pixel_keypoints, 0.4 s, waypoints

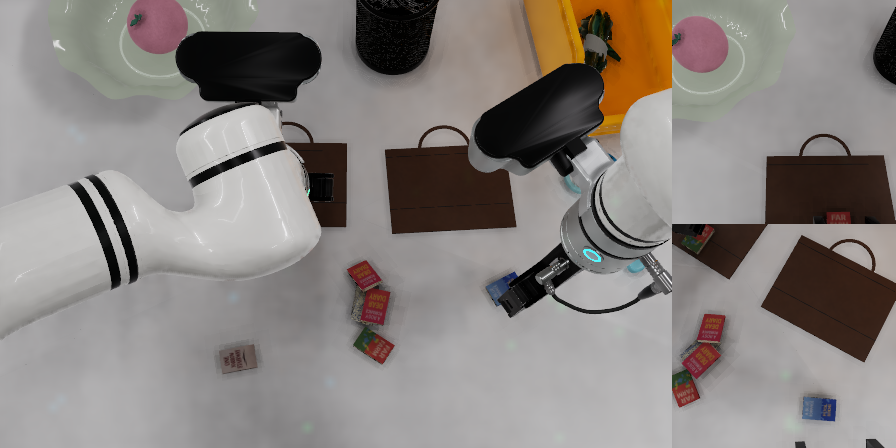R 175 52 749, -6 31 95, 83 -51 22, 49. L -46 -33 805, 1 -2 100, 100 2 -1, 28. Camera 785, 0 -37 -93

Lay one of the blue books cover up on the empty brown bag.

R727526518661623515725575509 L365412454410421461361420460
